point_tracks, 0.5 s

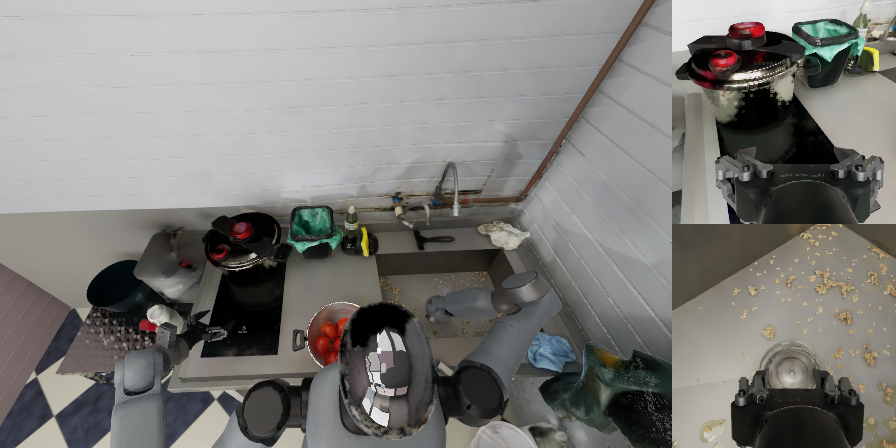R 492 400 1359, 35 28 89, 77 46 -45, 59. L -384 308 975, 30 -18 94, 94 24 -26, 102. Camera 1114, -3 -66 -75
0: (439.7, 308.5, 1.252)
1: (432.8, 304.1, 1.376)
2: (448.3, 314.0, 1.341)
10: (195.4, 334.2, 0.863)
11: (237.6, 321.0, 0.960)
12: (207.5, 309.3, 0.991)

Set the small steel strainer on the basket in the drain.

0: (439.5, 309.0, 1.257)
1: (431.3, 303.5, 1.385)
2: (449.3, 315.2, 1.344)
